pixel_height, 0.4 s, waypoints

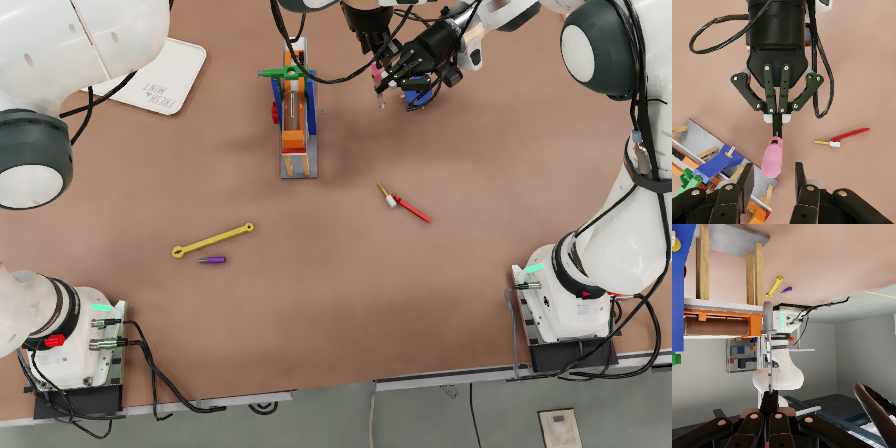R 83 840 589, -80 18 -57, 58 -1 -81, 3. L 61 718 569, 13 99 10, 58 0 -81, 38. Camera 1088, -1 94 33, 100 1 0

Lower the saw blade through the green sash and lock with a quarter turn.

R381086250500501500497 L375068325502501498501
